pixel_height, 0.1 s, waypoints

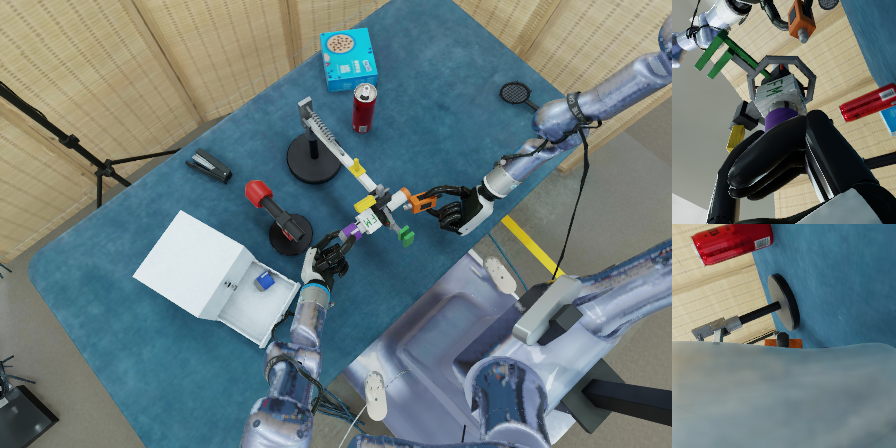R 209 812 308, -79 32 52, 8 90 -43, 29, tips -24 94 113, -42 115 138, -31 76 72, -48 78 65, -63 79 55. L 28 769 213, 54 -28 79, -31 81 50, 36, tips 11 92 117, 31 120 140, 29 79 84, 44 75 72, 59 76 62. Camera 920, 0 96 30, 100 0 0

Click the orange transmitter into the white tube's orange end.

R437184134524484502471t500500500 L348235151501500500464t500500500i500500500m500500500
